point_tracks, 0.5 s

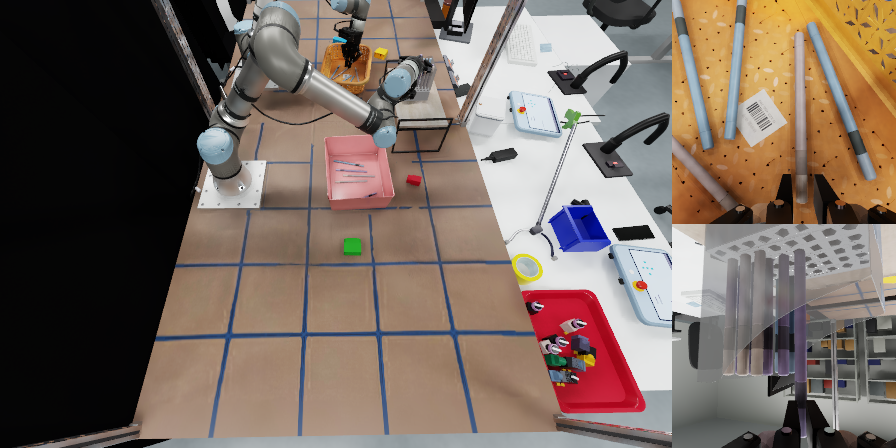R 324 -637 1116, 43 -63 65, -90 -38 22, 7. L 65 -868 1582, -22 69 69, -76 -56 32, 17. Camera 979, -1 -49 -87
0: (411.9, 67.8, 1.039)
1: (423.3, 60.1, 1.113)
2: (416.4, 58.3, 1.119)
10: (353.7, 40.7, 1.499)
11: (345.4, 64.2, 1.588)
12: (350.6, 66.8, 1.576)

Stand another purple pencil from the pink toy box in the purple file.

0: (411.5, 69.5, 1.044)
1: (421.9, 61.4, 1.120)
2: (417.0, 60.1, 1.124)
10: (353.4, 41.8, 1.502)
11: (345.1, 65.1, 1.591)
12: (350.4, 67.8, 1.579)
